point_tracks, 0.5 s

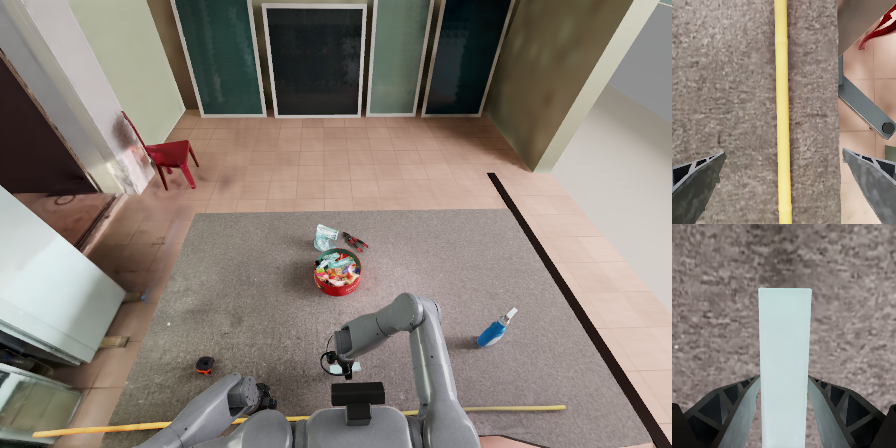R 36 575 1219, -3 69 73, -14 -72 68, 30. L -245 662 1059, 20 68 71, 2 72 -69, 82. Camera 1326, 1 -69 -72
0: (346.5, 356.3, 1.132)
1: (345.9, 373.9, 1.202)
2: (343.9, 360.9, 1.236)
10: (252.3, 405.0, 0.974)
11: (263.7, 431.3, 1.024)
12: (267.7, 397.5, 1.095)

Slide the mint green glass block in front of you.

0: (345.3, 358.6, 1.128)
1: (344.7, 372.4, 1.208)
2: (343.9, 367.2, 1.222)
10: (252.4, 405.0, 0.974)
11: (263.7, 431.2, 1.024)
12: (267.7, 397.4, 1.095)
